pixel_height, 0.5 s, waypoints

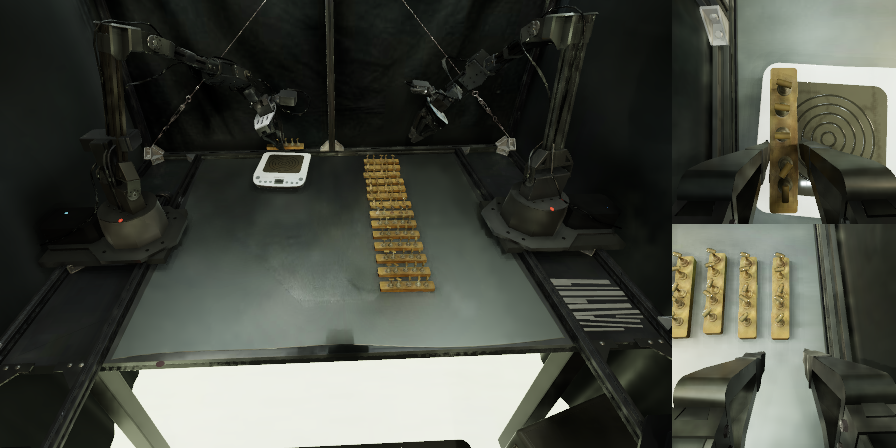R 236 499 1069, -64 77 0, 0 0 100, 27. L -170 511 1044, 44 90 4, 1 4 -100, 22. Camera 588, 0 62 79, 100 1 0

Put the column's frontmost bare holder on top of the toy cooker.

R413136089501499500499 L281149063494499500478
